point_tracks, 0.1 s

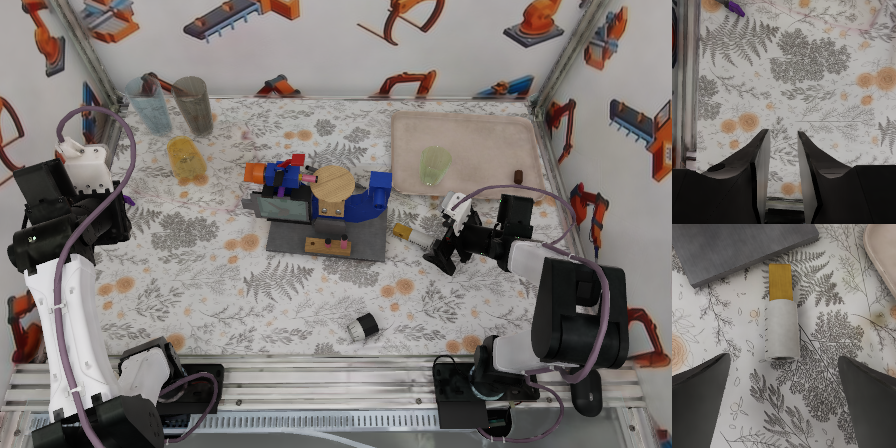R 223 34 1019, -71 -18 68, 53 -78 35, 88. L -385 -2 821, -8 -27 96, 99 -8 7, 22. Camera 954, 2 -49 -87
0: (488.2, 251.4, 0.938)
1: (426.0, 259.0, 1.001)
2: (448.2, 220.4, 1.038)
10: (90.4, 243.6, 0.706)
11: (131.1, 221.8, 0.823)
12: (107.1, 223.7, 0.820)

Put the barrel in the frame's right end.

0: (487.3, 251.6, 0.939)
1: (425.0, 259.7, 1.000)
2: (446.4, 220.6, 1.038)
10: (90.4, 243.7, 0.706)
11: (130.9, 221.8, 0.823)
12: (107.2, 223.6, 0.820)
